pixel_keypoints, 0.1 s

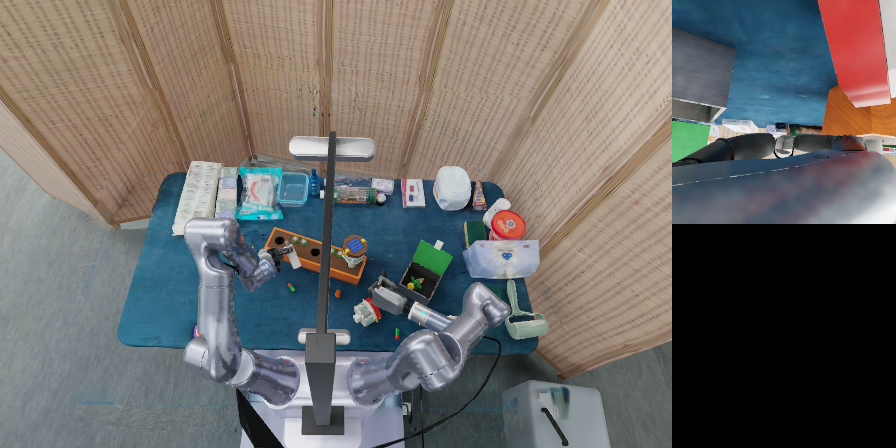R 159 192 1340, 4 -38 92, -100 1 5, 15, tips -10 102 113, -23 124 133, -28 82 85, -45 82 78, -63 85 73. L -150 81 1301, 71 -41 57, -59 9 80, 25, tips -5 93 119, 14 120 146, 16 84 79, 34 89 74, 51 88 66. Camera 1331, 3 -52 -85

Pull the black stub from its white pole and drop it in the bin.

R559609501561586504554585504i500500500 L418566488446545492449544509t500500500i500500500
